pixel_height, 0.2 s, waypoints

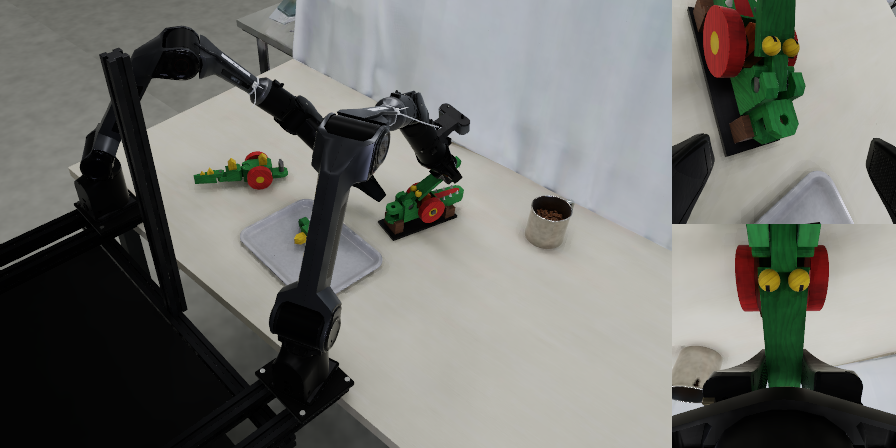R 224 856 1091, 44 86 26, -46 -3 89, 28. L 79 873 1051, 71 59 -38, 5 -59 -80, 99. Camera 967, 0 68 74, 100 0 0

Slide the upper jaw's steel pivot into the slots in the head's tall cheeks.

R447179090490500522473 L375192094499500500500
